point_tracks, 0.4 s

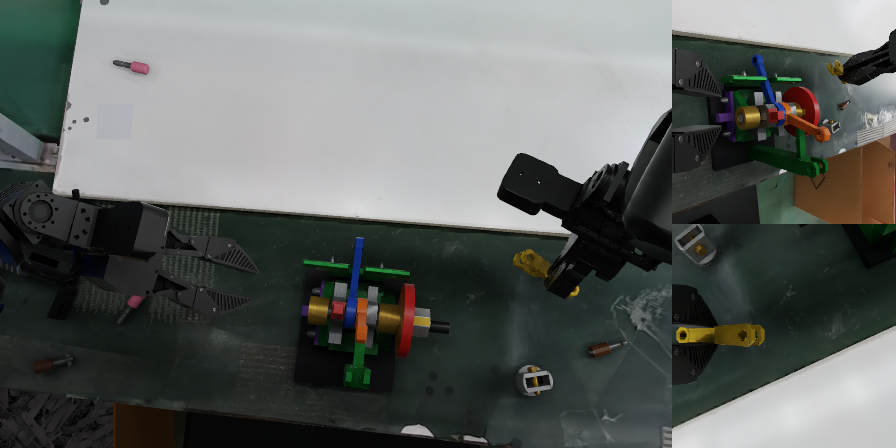R 287 68 851, -1 38 93, 50 -80 33, 14. L -109 68 760, 70 27 67, -20 96 -18, 28. Camera 893, 0 -19 -98
0: (594.0, 243.8, 0.740)
1: (554.7, 287.7, 0.845)
2: (564.8, 265.8, 0.856)
10: (147.9, 258.7, 0.680)
11: (235.7, 303.9, 0.756)
12: (245.2, 262.8, 0.764)

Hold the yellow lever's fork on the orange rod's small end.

0: (588.5, 234.3, 0.719)
1: (535.5, 288.7, 0.814)
2: (542.4, 278.0, 0.825)
10: (148.1, 258.8, 0.680)
11: (235.7, 304.3, 0.756)
12: (245.4, 262.4, 0.764)
